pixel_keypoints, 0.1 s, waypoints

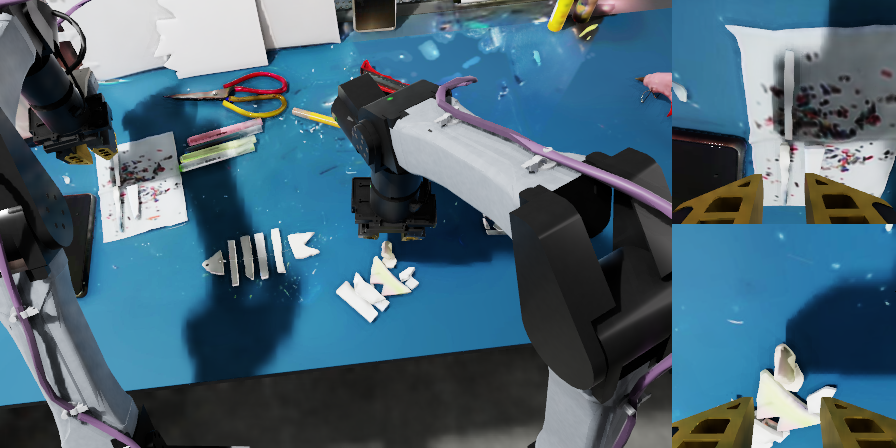R 73 10 726, 4 45 89, 100 2 -5, 29. L -348 -102 779, 3 45 89, 96 -26 10, 16. Camera 719, -3 -44 -90

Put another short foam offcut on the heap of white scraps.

R559442501537510500569510501 L216312491273390492245400492
